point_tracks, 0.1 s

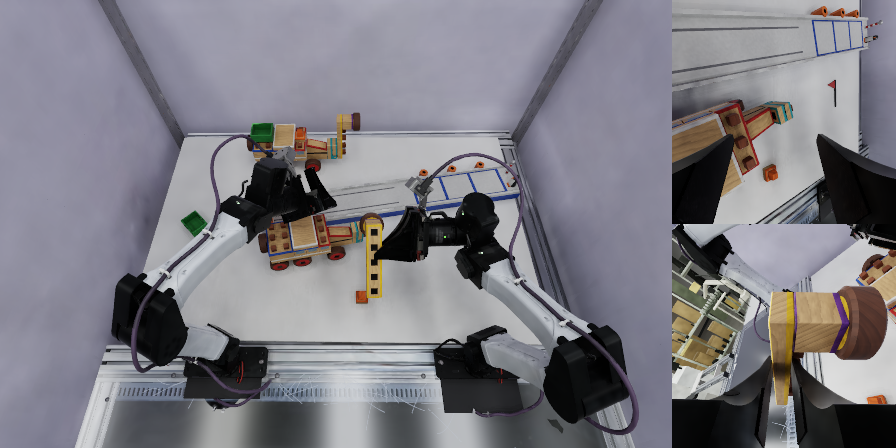R 91 55 758, -100 3 1, 0 -26 97, 16. L -41 -44 904, 54 -23 81, 77 -24 -59, 79. Camera 960, -2 -51 -86
0: (438.8, 249.0, 0.758)
1: (381.2, 253.7, 0.741)
2: (379.2, 248.0, 0.776)
10: (287.4, 216.6, 0.807)
11: (334.8, 200.2, 0.875)
12: (304.5, 211.3, 0.933)

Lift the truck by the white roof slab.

0: (438.8, 248.9, 0.758)
1: (380.8, 252.4, 0.749)
2: (379.6, 249.2, 0.768)
10: (288.7, 225.8, 0.789)
11: (321.9, 213.4, 0.896)
12: (285.3, 226.7, 0.916)
